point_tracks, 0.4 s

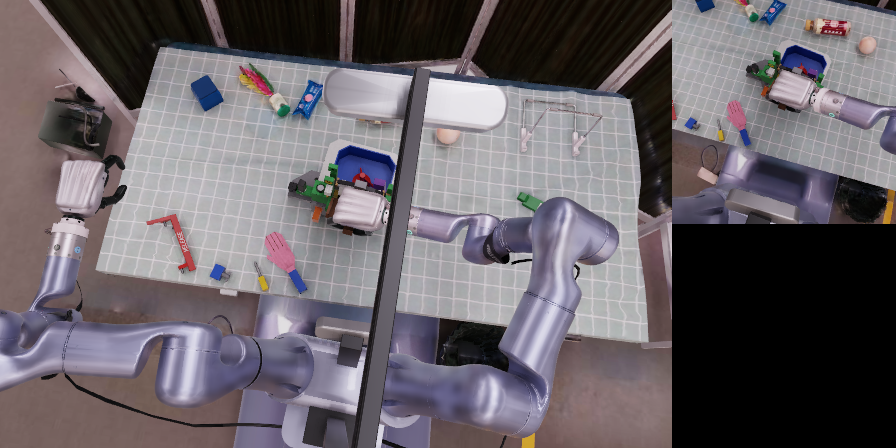R 27 11 1034, -24 61 76, -95 -30 -6, 21, tips -27 95 110, -47 112 135, -41 79 80, -55 82 68, -71 77 58. L -437 -95 961, 48 -20 86, 6 -96 -26, 32, tips 10 100 122, 30 122 149, 33 77 94, 46 80 80, 63 78 73. Camera 1177, 0 -28 -96
0: (363.5, 193.0, 0.943)
1: (357.1, 231.7, 1.035)
2: (339.2, 226.2, 1.032)
3: (-0.027, 0.095, 0.110)
4: (-0.047, 0.112, 0.135)
5: (-0.041, 0.079, 0.080)
6: (-0.055, 0.082, 0.068)
7: (-0.071, 0.077, 0.058)
10: (66.2, 185.4, 0.858)
11: (122.1, 165.2, 0.954)
12: (123.7, 190.3, 0.968)
13: (0.010, 0.100, 0.122)
14: (0.030, 0.122, 0.149)
15: (0.033, 0.077, 0.094)
16: (0.046, 0.080, 0.080)
17: (0.063, 0.078, 0.073)

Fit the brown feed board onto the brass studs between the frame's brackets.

0: (364.3, 191.2, 0.947)
1: (353.2, 228.5, 1.038)
2: (344.6, 225.8, 1.037)
10: (66.1, 185.5, 0.858)
11: (121.9, 163.8, 0.953)
12: (123.7, 191.8, 0.968)
